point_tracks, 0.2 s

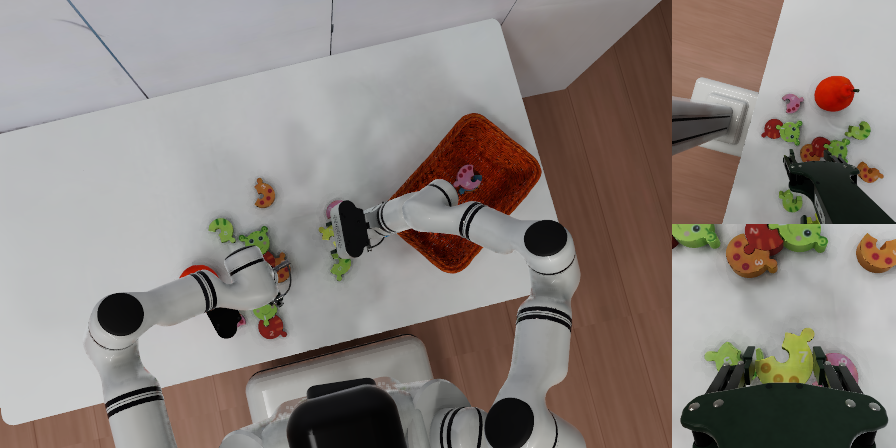R -1 27 1369, -48 19 86, -17 -98 12, 49. L -131 116 1341, -1 14 99, -47 -87 12, 63. Camera 1417, 0 -13 -99
0: (366.5, 226.2, 1.266)
1: (338.5, 254.2, 1.365)
2: (332.7, 220.4, 1.373)
10: (263.2, 280.0, 1.222)
11: (259.7, 264.8, 1.346)
12: (279.0, 302.1, 1.336)

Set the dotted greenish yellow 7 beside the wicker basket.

0: (385.6, 231.1, 1.272)
1: (358.3, 261.9, 1.367)
2: (348.5, 234.9, 1.375)
10: (263.3, 280.2, 1.222)
11: (259.7, 264.8, 1.346)
12: (279.1, 302.3, 1.336)
